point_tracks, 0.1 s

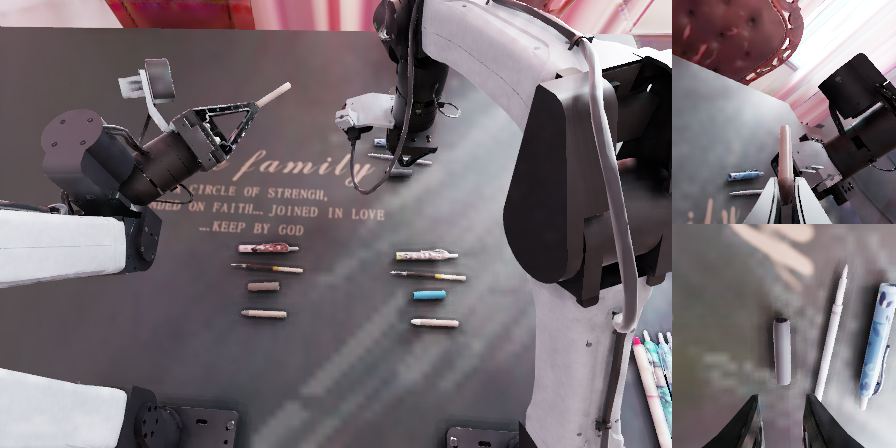R 108 -108 593, 4 43 90, 9 -90 42, 22. L -115 -143 488, 75 -60 27, 42 13 -90, 9. Camera 557, -3 -42 -91
0: (417.3, 98.4, 0.484)
1: (405.2, 165.8, 0.584)
2: (405.4, 143.4, 0.602)
10: (163.8, 164.5, 0.456)
11: (248.2, 110.2, 0.475)
12: (243.5, 113.3, 0.501)

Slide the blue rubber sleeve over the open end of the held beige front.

0: (417.2, 105.0, 0.495)
1: (405.5, 170.3, 0.594)
2: (405.6, 147.5, 0.612)
10: (163.9, 164.4, 0.456)
11: (247.5, 110.7, 0.479)
12: (244.2, 112.8, 0.497)
